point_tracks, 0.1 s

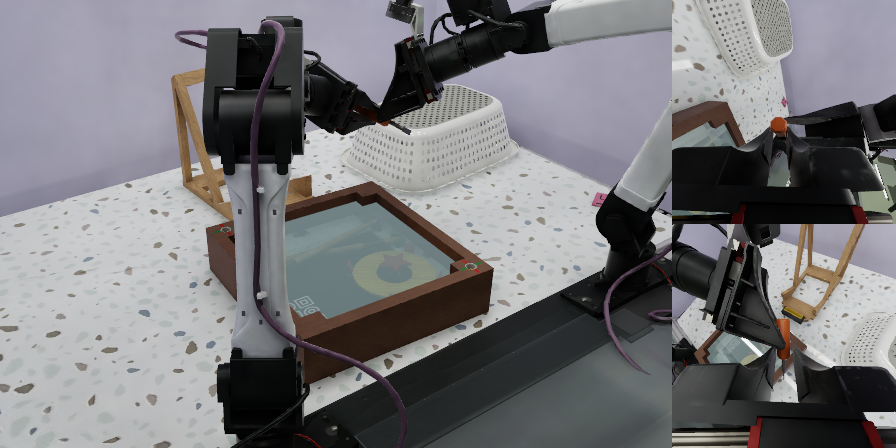R 75 -175 1157, -89 30 34, 26 -28 92, 27. L 49 -171 1157, 58 -6 82, 43 -83 -36, 20. Camera 654, 0 -86 -51
0: (460.0, 80.2, 1.117)
1: (382.3, 111.4, 1.135)
2: (388.4, 107.0, 1.179)
10: (321.7, 106.4, 1.059)
11: (374.1, 100.1, 1.150)
12: (362.6, 123.2, 1.164)

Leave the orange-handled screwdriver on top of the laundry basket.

0: (458.1, 81.7, 1.118)
1: (380.4, 114.2, 1.133)
2: (387.1, 108.7, 1.183)
10: (318.7, 106.3, 1.060)
11: (368.5, 105.8, 1.154)
12: (362.7, 117.4, 1.161)
